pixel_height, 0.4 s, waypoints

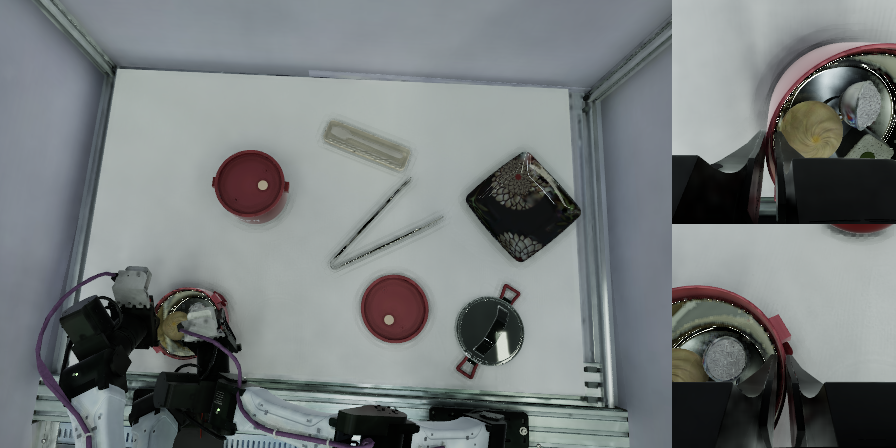R -241 943 14, -17 41 90, 98 -2 19, 10. L -374 949 1, 4 87 49, 100 -2 -5, 9. Camera 1009, 0 98 21, 100 0 0

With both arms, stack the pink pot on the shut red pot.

R211299167500498500490 L139306165500498500491
